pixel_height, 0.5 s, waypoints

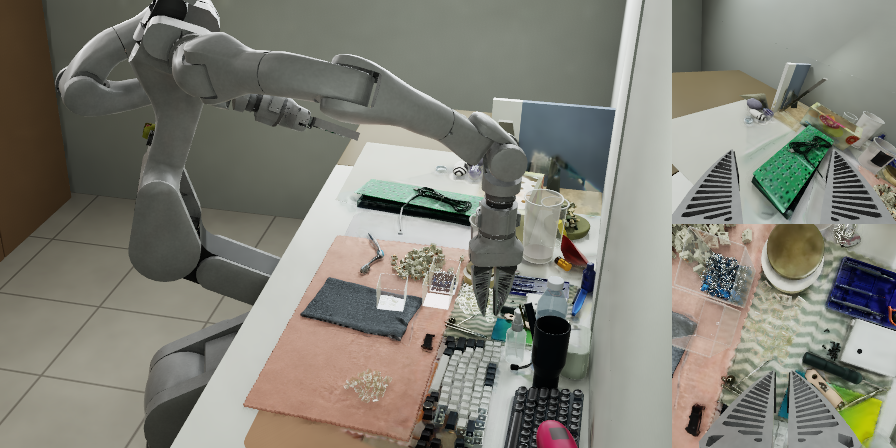R 309 1041 1572, 0 100 0, 100 0 5, 16. L 31 906 2147, 92 39 9, 23 -32 -92, 119. Base. Camera 1071, 0 48 88, 100 0 0

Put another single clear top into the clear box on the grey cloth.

R489310025500500500501 L349134165 B499500500
